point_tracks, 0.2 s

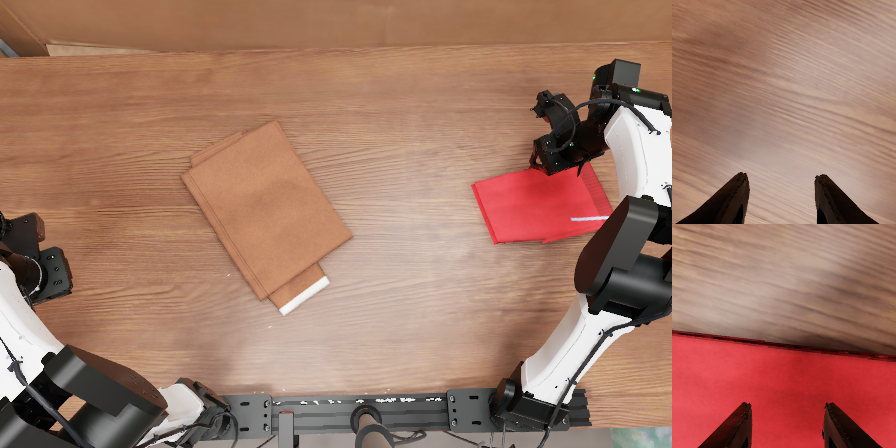R 387 -120 899, -11 13 99, 93 -33 15, 31. L -444 96 759, -12 22 97, 92 -34 19, 34. Camera 906, 0 -33 -94
0: (582.9, 140.1, 0.781)
1: (531.5, 164.0, 0.896)
2: (555.4, 155.4, 0.903)
10: (13.9, 276.0, 0.643)
11: (71.5, 279.1, 0.764)
12: (36.3, 291.4, 0.753)

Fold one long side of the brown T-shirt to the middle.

0: (542.3, 137.4, 0.776)
1: (496.5, 160.7, 0.891)
2: (521.0, 152.3, 0.898)
10: (13.8, 275.9, 0.643)
11: (71.9, 278.9, 0.764)
12: (35.9, 291.5, 0.753)
